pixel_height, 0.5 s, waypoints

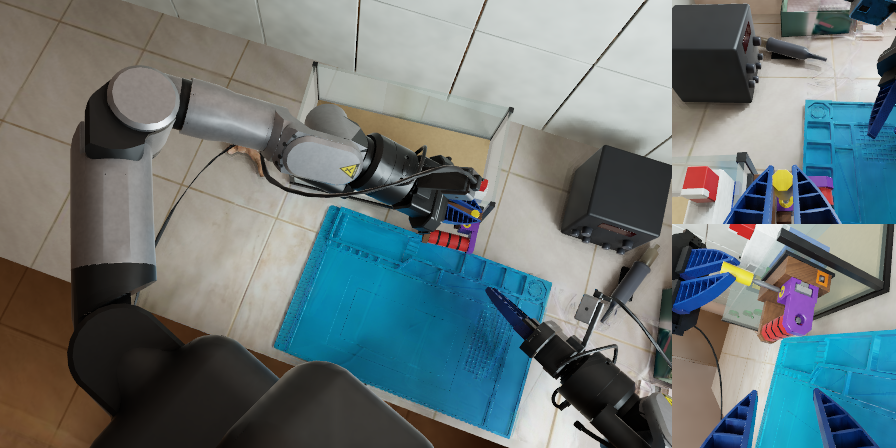R 261 940 140, -62 24 75, 46 88 11, 38. L 220 886 265, 82 53 -21, -26 2 -97, 12. Camera 1055, 0 96 27, 100 0 0

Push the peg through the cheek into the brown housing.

R494296115500500500501 L470216159500500500488
